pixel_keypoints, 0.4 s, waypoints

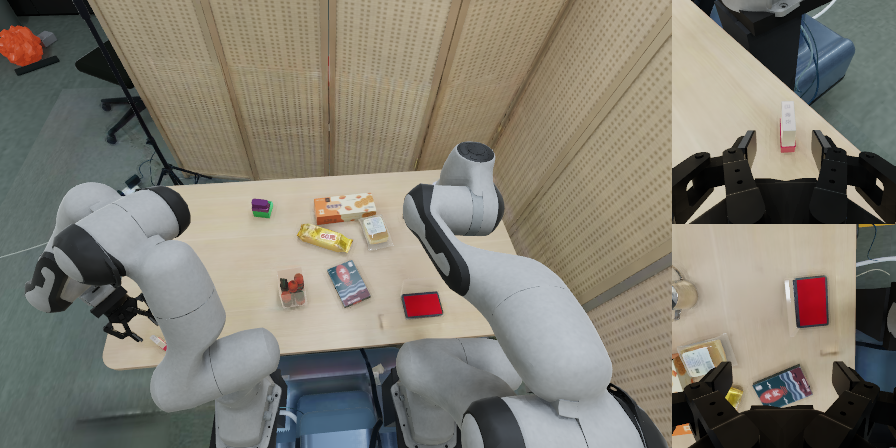R 253 37 948, -3 54 84, 0 84 -54, 85. L -559 310 1045, 55 74 39, -59 67 -45, 48. Camera 1131, 2 -55 -84

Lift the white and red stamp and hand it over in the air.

L289630521309684520330653523
